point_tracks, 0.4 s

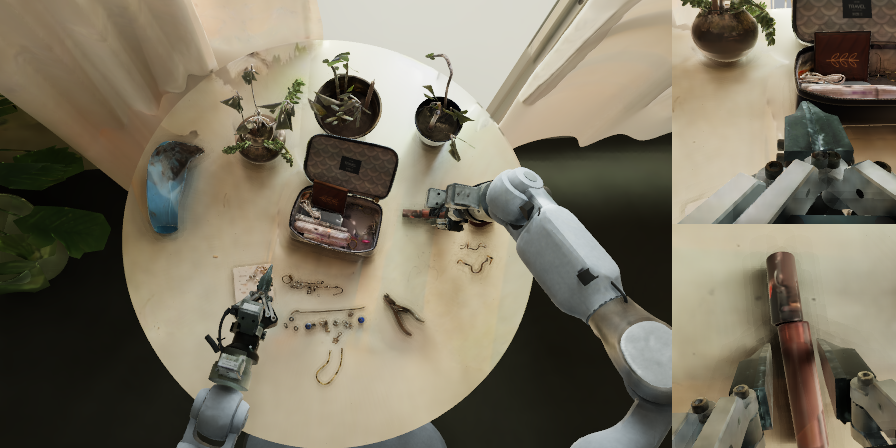R 205 -21 1369, -36 9 93, 9 -99 13, 31. L -130 88 1263, 26 -85 45, 96 27 -5, 0. Camera 1353, 0 -20 -98
0: (460.3, 208.2, 1.258)
1: (429.6, 225.9, 1.366)
2: (431.2, 202.9, 1.372)
10: (252.0, 323.2, 1.209)
11: (275.8, 269.3, 1.263)
12: (266.3, 266.6, 1.264)

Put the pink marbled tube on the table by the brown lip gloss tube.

0: (462.3, 203.1, 1.206)
1: (430.1, 222.0, 1.314)
2: (431.8, 197.8, 1.321)
10: (252.0, 323.2, 1.209)
11: (275.8, 269.3, 1.263)
12: (266.2, 266.6, 1.264)
